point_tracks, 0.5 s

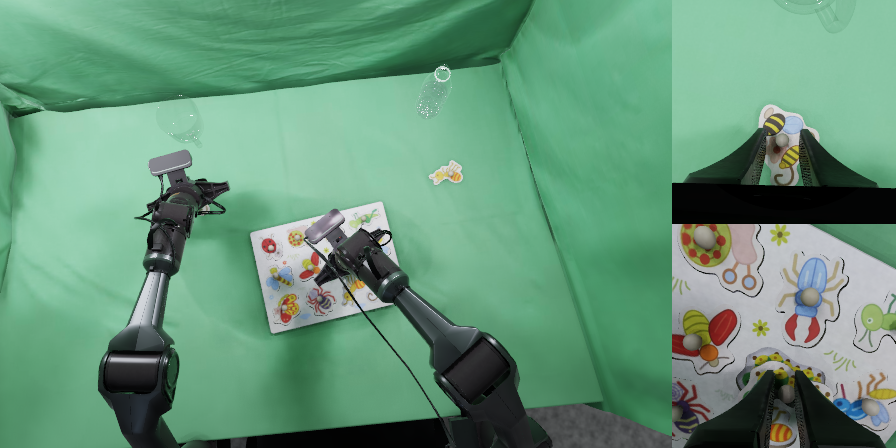R 20 71 1013, -7 11 99, 78 -61 12, 11. L -302 -71 1032, -13 -22 97, 96 -28 6, 28. Camera 1037, 0 -19 -98
0: (351.4, 255.4, 0.894)
1: (339.8, 262.6, 1.011)
2: (351.4, 253.4, 1.015)
10: (184.4, 200.5, 0.916)
11: (205.3, 187.4, 1.034)
12: (183.3, 193.7, 1.031)

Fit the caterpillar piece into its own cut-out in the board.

0: (349.9, 255.6, 0.892)
1: (338.7, 259.9, 1.009)
2: (346.2, 254.0, 1.012)
10: (184.4, 200.4, 0.916)
11: (205.3, 187.4, 1.034)
12: (183.4, 193.6, 1.031)
